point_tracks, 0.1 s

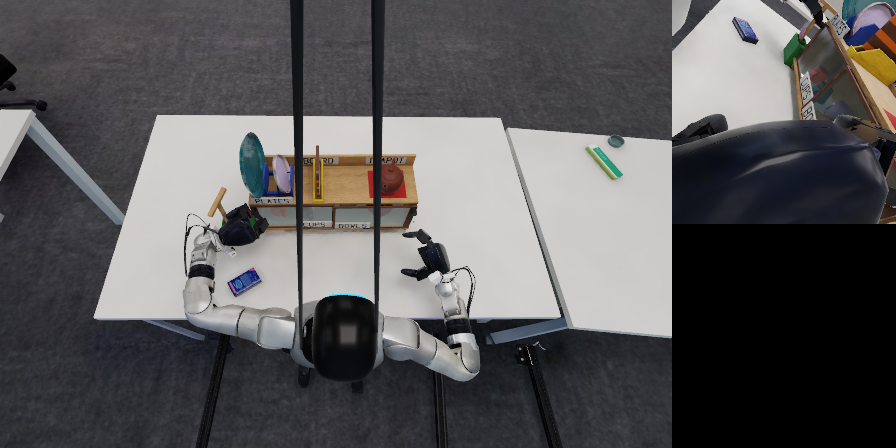R 191 80 968, -94 -6 35, 1 -99 -14, 89, tips -24 29 118, -27 133 118, -53 46 56. L -244 -30 998, 9 -64 76, 100 7 -7, 18, tips 6 71 122, 12 105 121, 51 52 62. Camera 1049, 2 -46 -89
0: (449.3, 256.4, 0.926)
1: (403.6, 271.4, 0.975)
2: (405.1, 233.3, 0.960)
3: (-0.024, 0.029, 0.118)
4: (-0.027, 0.133, 0.118)
5: (-0.053, 0.046, 0.056)
10: (238.7, 242.0, 0.906)
11: (257.9, 214.1, 0.996)
12: (245.0, 213.2, 0.999)
13: (0.006, 0.071, 0.122)
14: (0.012, 0.105, 0.121)
15: (0.051, 0.052, 0.062)

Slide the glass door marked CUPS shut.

0: (449.3, 256.4, 0.926)
1: (403.5, 272.2, 0.975)
2: (405.0, 232.4, 0.960)
3: (-0.024, 0.030, 0.118)
4: (-0.027, 0.133, 0.119)
10: (238.5, 241.9, 0.907)
11: (261.4, 214.4, 0.997)
12: (239.6, 213.2, 1.000)
13: (0.008, 0.064, 0.124)
14: (0.014, 0.110, 0.122)
